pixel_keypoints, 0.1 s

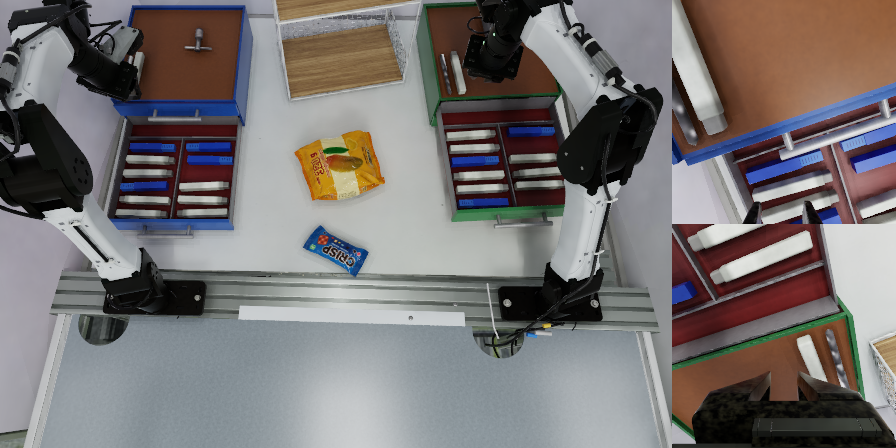R 305 -313 896, 6 8 99, -96 -27 8, 23. L -423 -272 881, 9 9 99, 94 32 -12, 22. Camera 898, 0 -35 -94

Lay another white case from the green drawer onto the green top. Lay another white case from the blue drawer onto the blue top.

R672247485664293485648283487 L267282485314325486300313487
